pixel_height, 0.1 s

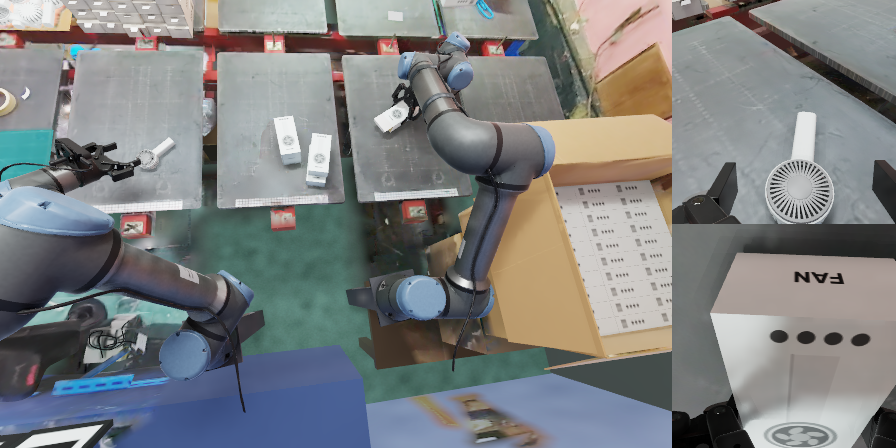R 348 963 681, -40 86 -31, 61 0 -79, 68. L -559 886 430, 45 55 70, 84 0 -54, 88. Camera 986, 11 97 24, 99 -11 0

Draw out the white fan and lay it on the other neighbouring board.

R397117020500500500460 L129153100
